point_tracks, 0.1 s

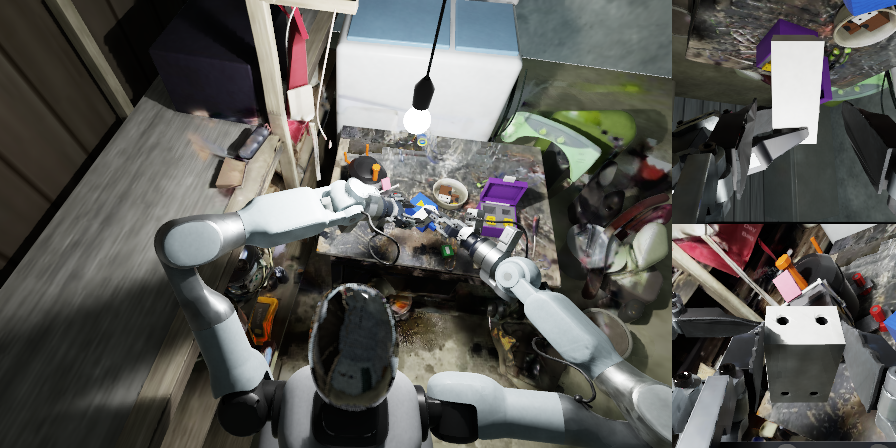R 272 -37 1093, -53 -55 65, 74 8 67, 42. L 231 -27 1086, 73 7 68, -34 -82 45, 50. Camera 1188, -1 -52 -85
0: (463.0, 235.0, 1.015)
1: (425.4, 210.0, 1.073)
2: (437.8, 212.2, 1.114)
10: (390.7, 210.3, 1.005)
11: (412.5, 204.4, 1.102)
12: (423.2, 224.6, 1.070)

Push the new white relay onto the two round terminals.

0: (463.0, 235.0, 1.015)
1: (426.7, 210.3, 1.077)
2: (436.5, 212.0, 1.110)
10: (397.3, 211.9, 1.025)
11: (418.3, 206.6, 1.121)
12: (428.6, 225.4, 1.091)
